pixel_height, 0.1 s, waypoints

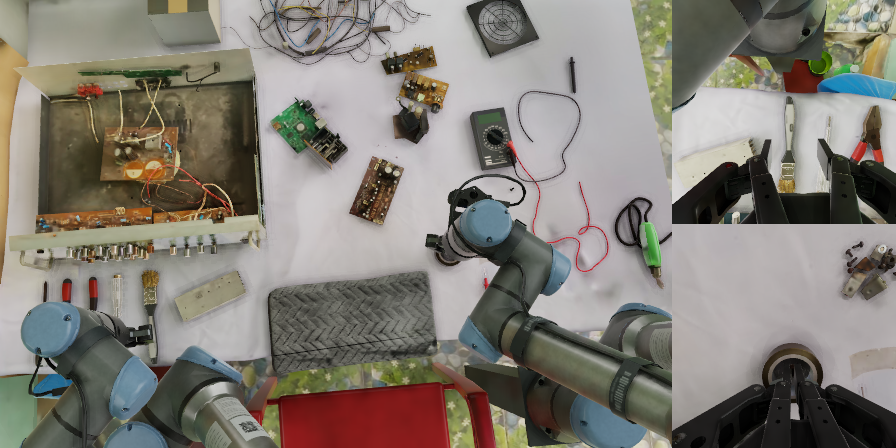R 245 1200 182, 0 100 0, 98 0 -18, 6. L -388 1091 -7, 1 100 -7, -99 0 -16, 48. Camera 1222, 0 98 20, 100 0 0

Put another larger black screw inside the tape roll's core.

R450251021500500500496 L131342131500499500499
